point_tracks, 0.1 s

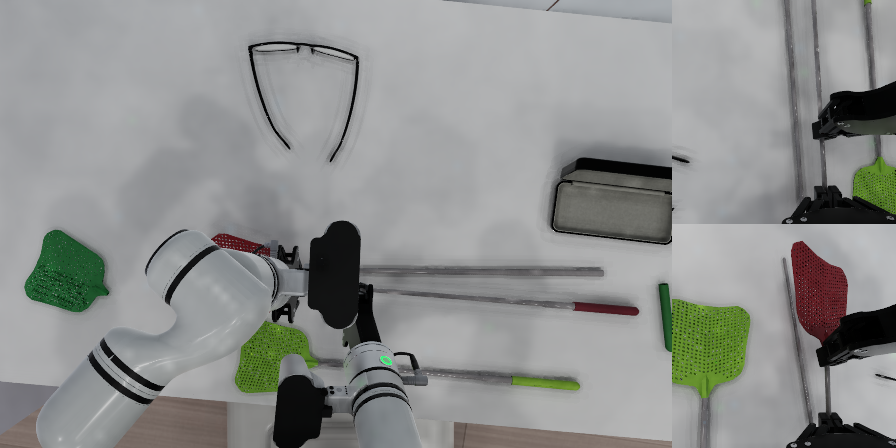R 19 84 798, -13 -47 87, 14 -88 -45, 4. L -50 76 785, 16 11 98, -6 99 -10, 8. Camera 860, -2 5 -100
0: (366.4, 350.2, 0.693)
1: (349.1, 297.3, 0.803)
2: (351.8, 281.7, 0.792)
10: (271.7, 283.0, 0.668)
11: (295.5, 295.4, 0.784)
12: (297.0, 273.1, 0.787)

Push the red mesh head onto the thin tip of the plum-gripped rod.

0: (363.2, 351.0, 0.692)
1: (344.5, 296.5, 0.800)
2: (346.8, 283.5, 0.791)
10: (281.2, 285.0, 0.667)
11: (305.7, 294.3, 0.783)
12: (306.8, 278.4, 0.785)
